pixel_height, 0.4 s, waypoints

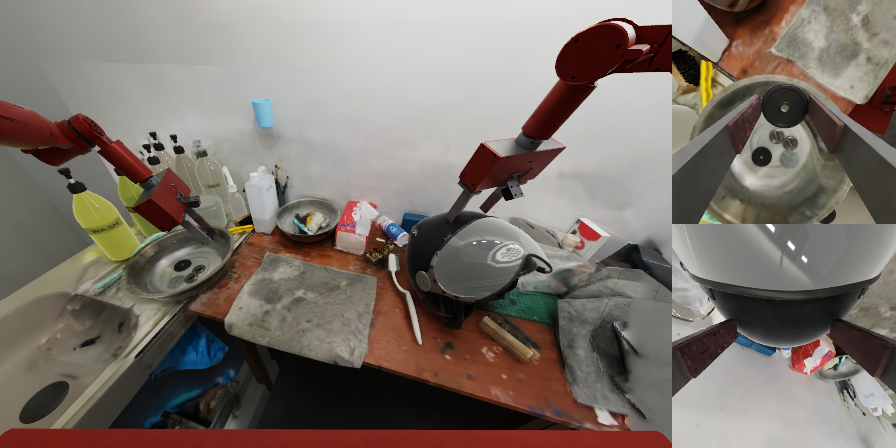R 304 289 429, -11 97 23, -93 -2 -36, 94. L -346 398 474, 36 93 11, 33 -2 -94, 47. Base. Head 0 38. Camera 541, 0 61 79, 100 0 0

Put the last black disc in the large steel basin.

R469211251500500500501 L193247079495495514489 B500500500 E500499
